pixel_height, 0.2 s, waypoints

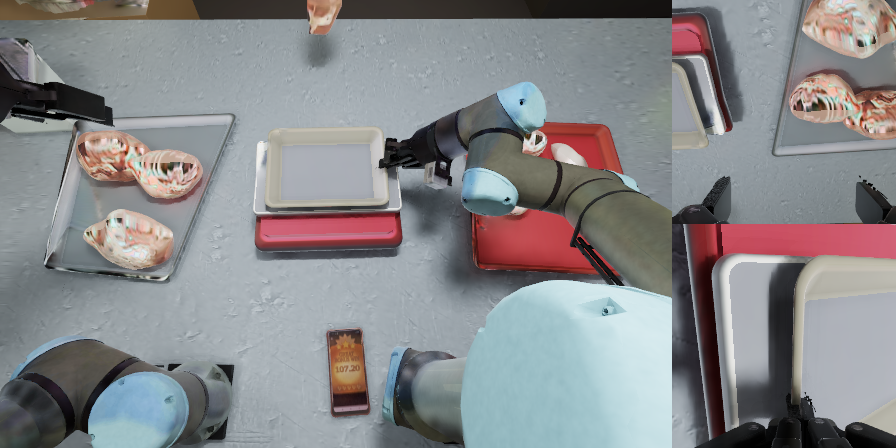R 104 624 411, -56 80 22, -82 -57 -2, 3. L -347 337 298, 1 87 49, -100 -1 5, 87. Camera 767, -1 92 39, 100 1 0

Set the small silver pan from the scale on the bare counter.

R386157166500500504497 L076116430500500500501
